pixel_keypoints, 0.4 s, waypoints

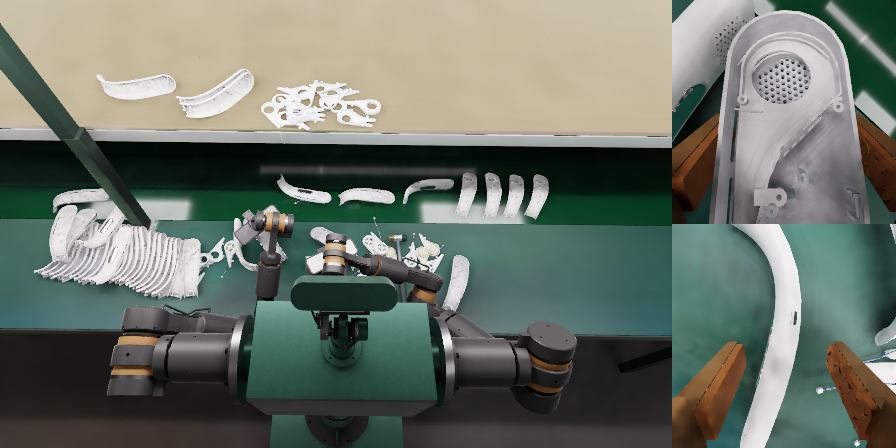R -23 141 1208, -9 37 93, 88 -41 24, 38. L -258 13 1291, -22 8 97, 76 -61 22, 51. Camera 1187, 1 -51 -86

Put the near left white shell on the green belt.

R495553500485575501500564499 L422457553428459547414475548
